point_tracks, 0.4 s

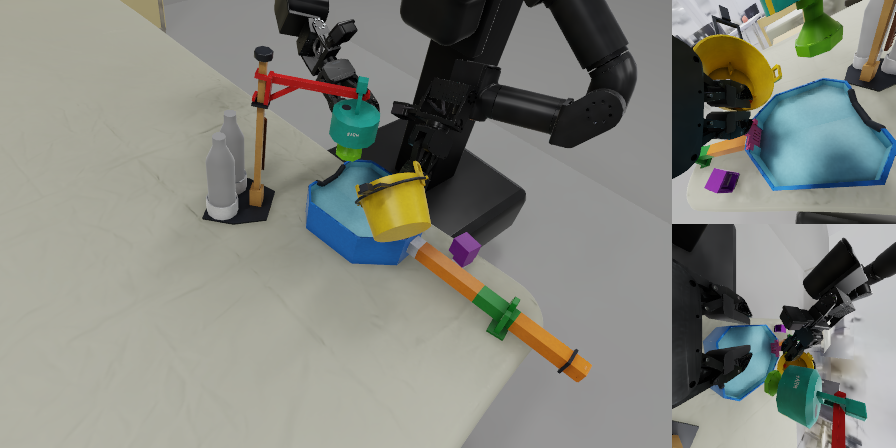R 70 -237 1163, 53 84 -9, -75 41 -52, 41. L 146 -51 1055, -40 91 11, 64 19 75, 6. Camera 865, 13 -68 -72
0: (338.9, 82.0, 1.174)
1: (374.8, 119.7, 1.179)
2: (356.5, 127.5, 1.147)
10: (427.9, 148.1, 1.041)
11: (407.5, 201.4, 1.065)
12: (400.9, 198.6, 1.045)

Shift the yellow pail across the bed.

0: (338.9, 82.1, 1.174)
1: (374.8, 119.8, 1.179)
2: (356.6, 127.5, 1.147)
10: (426.0, 147.6, 1.045)
11: (404.8, 200.4, 1.065)
12: (399.9, 198.2, 1.050)
